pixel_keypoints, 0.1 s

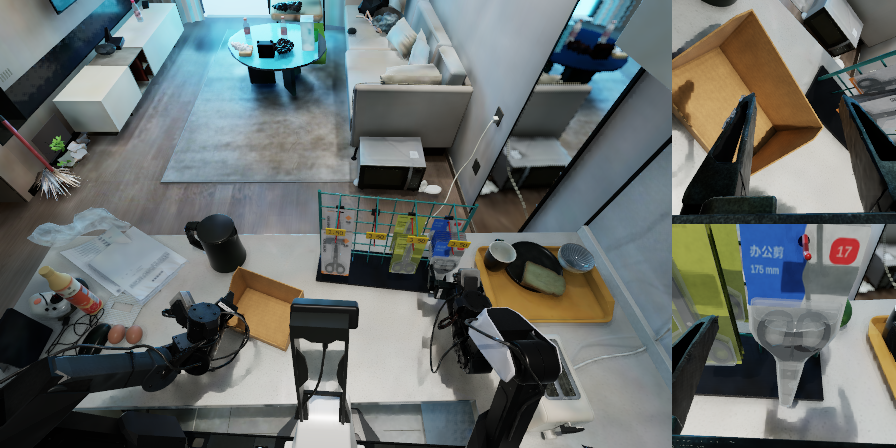R 311 127 888, 11 -64 76, 99 10 -6, 101. L -272 185 804, -3 -37 93, 71 -66 -24, 47. Camera 1051, 1 -62 -79

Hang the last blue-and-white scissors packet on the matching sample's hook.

R623631491592571492637577492 L373663500399600499379626501
